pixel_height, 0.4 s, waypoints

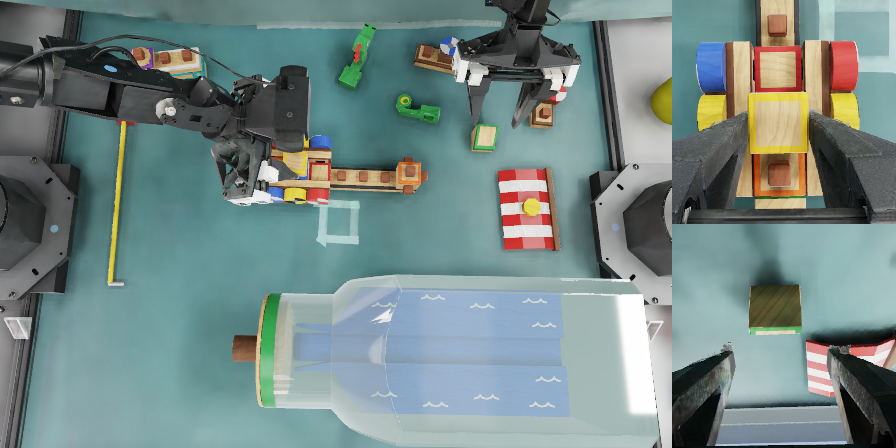R 234 606 287, -2 87 -50, 100 -1 -5, 51. L -58 589 211, 53 85 -2, -4 1 -100, 30. Camera 667, 1 98 21, 100 -1 0

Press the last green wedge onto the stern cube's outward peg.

R497115061500500500499 L290163070499500501470
